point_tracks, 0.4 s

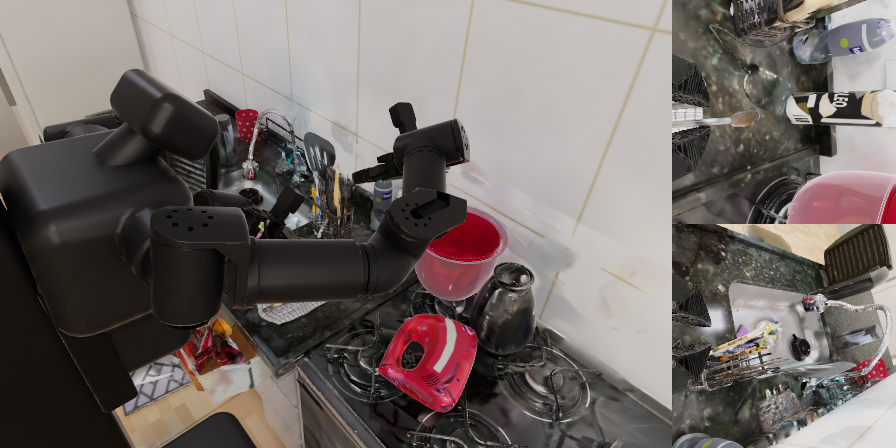R 55 -109 1155, -59 15 80, 79 -14 60, 16. L -26 80 1160, 67 26 69, 52 50 -69, 19. Camera 890, -1 -79 -61
0: (391.1, 168.2, 1.060)
1: (352.7, 180.5, 1.145)
2: (363.6, 179.3, 1.166)
10: (290.0, 245.3, 1.077)
11: (329.7, 260.6, 1.147)
12: (321.8, 252.0, 1.173)

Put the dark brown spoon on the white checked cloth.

0: (390.1, 168.0, 1.066)
1: (353.7, 179.6, 1.156)
2: (364.6, 176.9, 1.175)
10: (293.3, 248.8, 1.079)
11: (327.4, 265.8, 1.159)
12: (323.4, 261.2, 1.172)
